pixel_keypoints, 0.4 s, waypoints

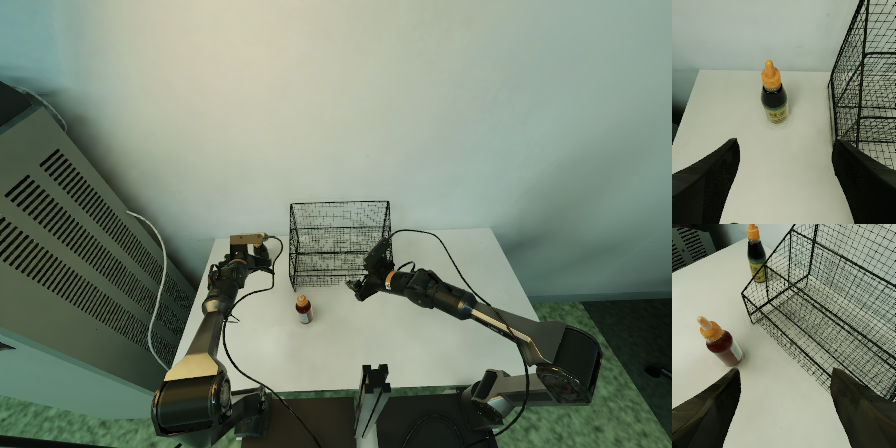R 64 146 783, -55 5 84, 67 -56 48, 69. L -257 104 849, -5 -9 99, 100 -4 5, 70. Camera 930, -3 -67 -75

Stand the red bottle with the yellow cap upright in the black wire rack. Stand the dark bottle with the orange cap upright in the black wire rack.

R499609561467628544482596546 L409532637429526620406530619
